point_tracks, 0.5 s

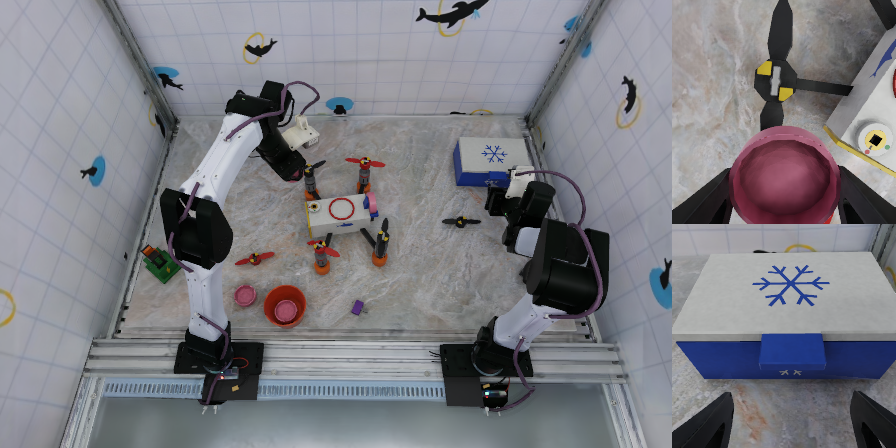R 436 -96 1027, 5 -57 82, 100 3 -4, 61. L -109 -131 956, 23 32 92, 65 65 -39, 53. Camera 950, -2 -49 -87
0: (517.2, 212.7, 0.929)
1: (486.5, 187.0, 1.029)
2: (518.0, 187.9, 1.025)
10: (272.9, 145.1, 0.846)
11: (300.7, 179.2, 0.942)
12: (282.5, 161.4, 0.970)

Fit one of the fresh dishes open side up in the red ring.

0: (517.1, 212.6, 0.929)
1: (486.3, 187.0, 1.029)
2: (518.2, 187.9, 1.025)
10: (299.3, 159.0, 0.825)
11: (319.0, 186.8, 0.930)
12: (310.4, 178.4, 0.942)
